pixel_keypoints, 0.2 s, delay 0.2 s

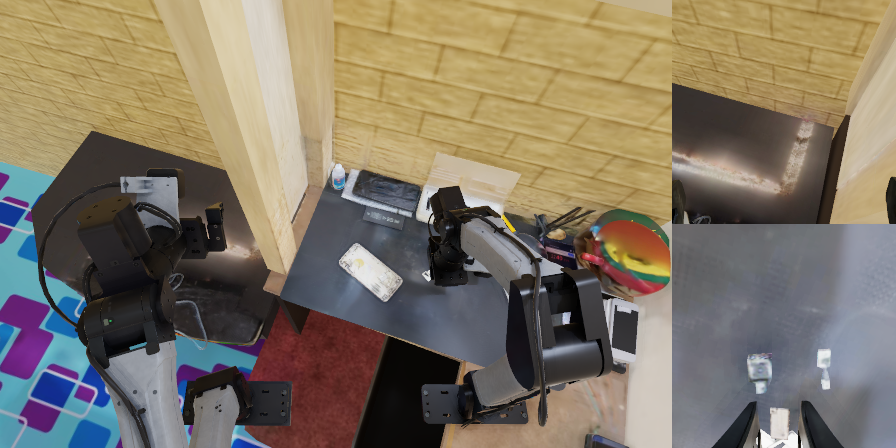R 226 108 889, 1 44 90, 3 90 -44, 21. L -234 -23 637, 1 -53 85, 100 0 -2, 98. Camera 868, -1 -42 -91

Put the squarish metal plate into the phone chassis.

R615543503602565499603585504 L323545500389478500315478500
